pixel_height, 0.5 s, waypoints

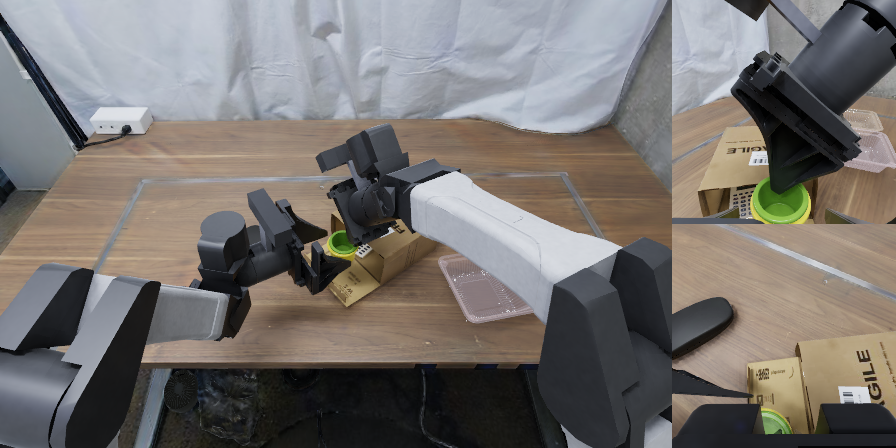R 25 521 458, -35 75 57, 85 0 52, 9. L -12 524 436, 85 7 51, 51 2 -86, 74. Camera 638, -1 73 69, 100 1 0

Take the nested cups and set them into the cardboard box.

R354239117500500500494 L338250108498501499500
